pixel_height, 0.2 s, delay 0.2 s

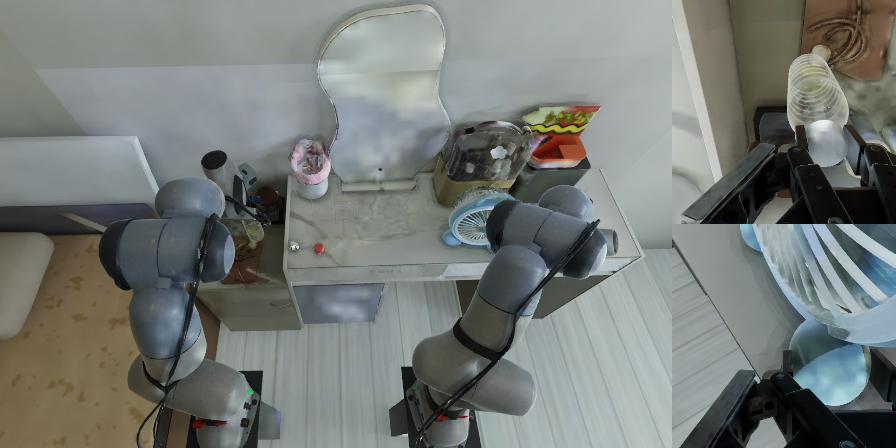R 569 1186 603, -59 73 34, 52 2 86, 59. L -324 1109 707, 2 99 15, -100 2 0, 33. Camera 1369, -1 86 51, 100 1 0

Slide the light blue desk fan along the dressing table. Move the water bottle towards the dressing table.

R487248191502520499460 L264207244498498503467
